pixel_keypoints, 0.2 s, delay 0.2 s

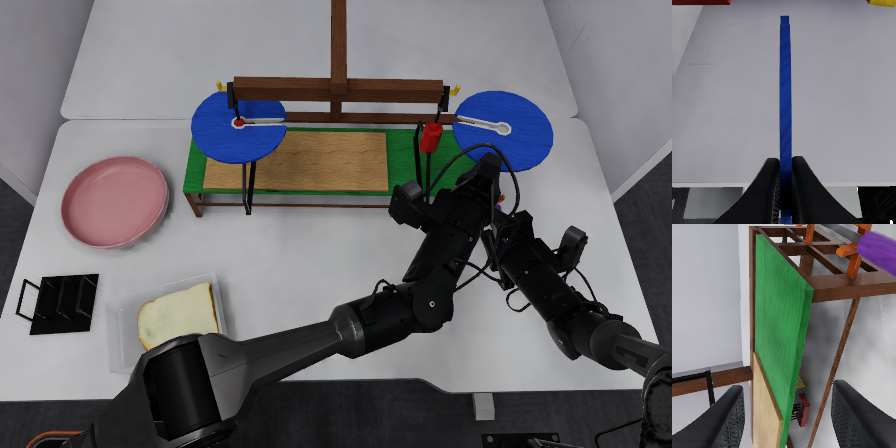R 260 1 790, -32 -64 70, 9 72 69, 46. L 202 -77 617, 51 -77 40, 2 -45 -89, 5. Camera 849, 2 -45 -89

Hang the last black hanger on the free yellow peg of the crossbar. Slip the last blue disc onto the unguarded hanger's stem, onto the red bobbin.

R696577500656477498650523502 L587508507628398510624410503
